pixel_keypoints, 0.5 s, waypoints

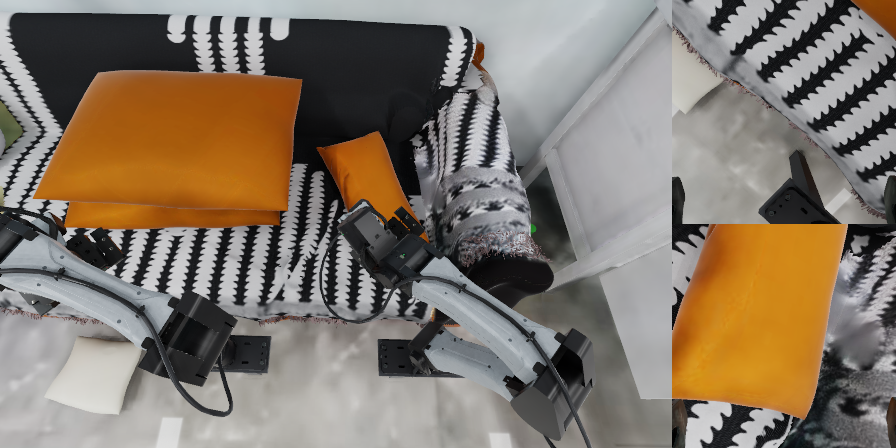R 112 19 758, 17 -28 95, 68 -66 -32, 98. L -441 87 619, -21 21 96, 73 -61 29, 98. Camera 849, 2 -46 -89

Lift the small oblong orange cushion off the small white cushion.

R526607606525572587543523544 L170686467238639476188737452
